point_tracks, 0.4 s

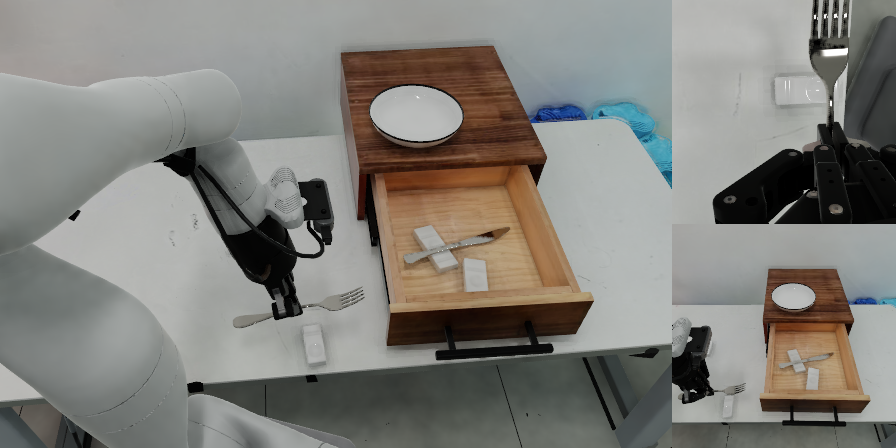R -63 123 877, 21 63 74, 17 73 -67, 6. Camera 863, 0 -67 -74
0: (269.2, 259.7, 0.788)
1: (292.1, 300.7, 0.886)
2: (294.3, 315.2, 0.868)

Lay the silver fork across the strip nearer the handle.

0: (346.8, 218.4, 0.791)
1: (362.0, 266.3, 0.886)
2: (363.2, 277.0, 0.873)
